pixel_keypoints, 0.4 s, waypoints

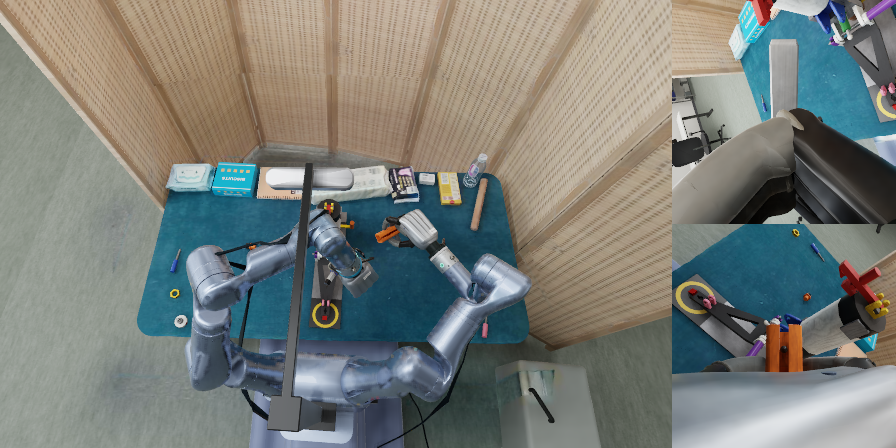R 149 29 1080, -76 24 60, -40 -90 -15, 26, tips -10 102 118, -23 121 145, -29 85 92, -45 83 82, -60 78 70. L -1 123 974, -61 -8 79, 56 66 51, 19, tips -3 95 110, 16 112 142, 19 65 66, 34 65 59, 50 71 53. Camera 1322, 0 -46 -89

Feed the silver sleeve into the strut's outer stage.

R575488473539513468535504468t500500500i500500500l500500500 L530583500502573495497566505t500500501m500500500l500500500
